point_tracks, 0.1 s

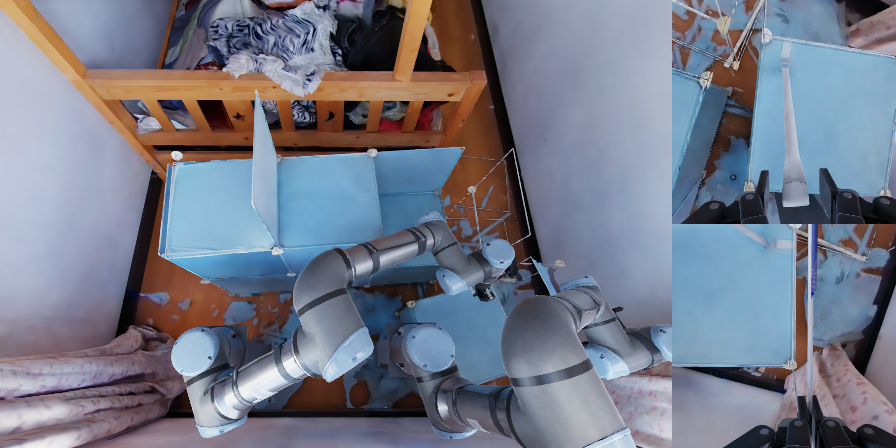R 723 370 1023, 0 37 93, 96 -25 10, 5. L 455 214 1137, 13 46 88, 38 79 -47, 44. Camera 1786, 0 -37 -93
0: (607.0, 345.7, 0.912)
1: (573.7, 348.7, 1.022)
2: (581.2, 346.3, 1.024)
10: (481.2, 276.4, 1.032)
11: (478.1, 296.7, 1.122)
12: (467.2, 279.9, 1.152)

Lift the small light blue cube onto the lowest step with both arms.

0: (607.0, 345.7, 0.912)
1: (574.5, 348.4, 1.022)
2: (580.4, 346.5, 1.024)
10: (477.6, 278.3, 1.031)
11: (478.1, 296.9, 1.122)
12: (467.3, 279.9, 1.152)
